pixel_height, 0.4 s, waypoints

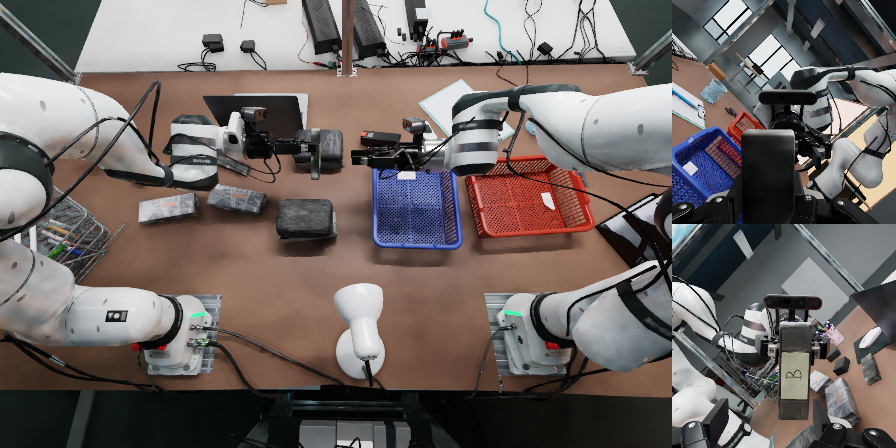R 31 656 409, -100 0 0, 1 72 69, 73. L -76 657 443, 100 3 -4, -1 -74 -67, 42. Camera 933, -2 95 32, 100 2 0

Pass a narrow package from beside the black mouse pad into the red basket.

R344158265502500501499 L320143290506496496460
